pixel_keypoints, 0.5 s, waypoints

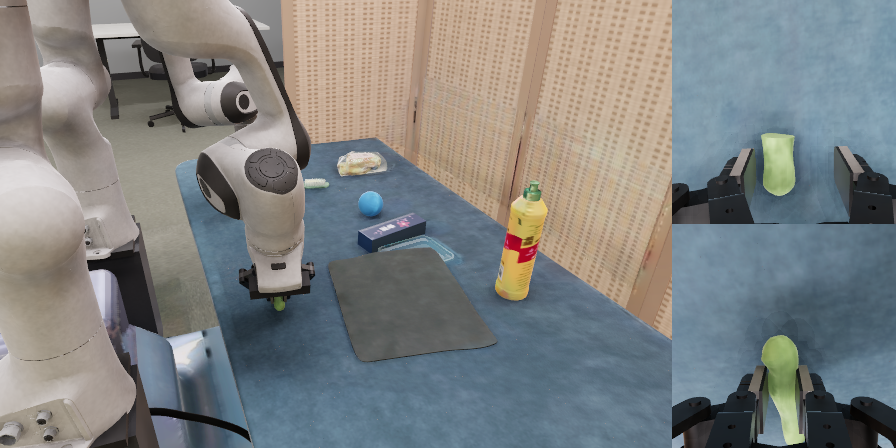R -105 127 882, -7 60 80, -98 9 -15, 16. L -181 -44 1195, 7 96 28, -94 16 -30, 44. Camera 573, 0 -87 -48

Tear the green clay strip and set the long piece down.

R446555508452605507442607510 L423405505417479507440473505
